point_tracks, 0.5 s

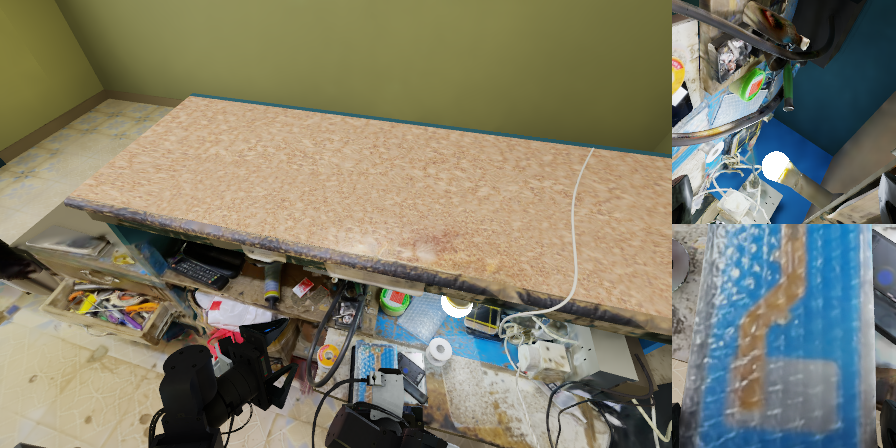R 80 363 607, -1 14 99, 100 4 1, 96. L -91 222 565, 59 -28 76, -15 -96 -24, 92. Camera 733, 0 -67 -74
0: (388.2, 445.5, 0.488)
1: (347.4, 409.9, 0.607)
2: (407.0, 411.9, 0.608)
10: (229.8, 392.4, 0.474)
11: (280.0, 319.2, 0.552)
12: (291.4, 372.8, 0.578)

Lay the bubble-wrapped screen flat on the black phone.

0: (374.0, 440.3, 0.515)
1: (341.5, 404.9, 0.636)
2: (395.7, 407.8, 0.632)
10: (229.9, 392.5, 0.474)
11: (280.1, 319.2, 0.551)
12: (291.5, 372.9, 0.578)
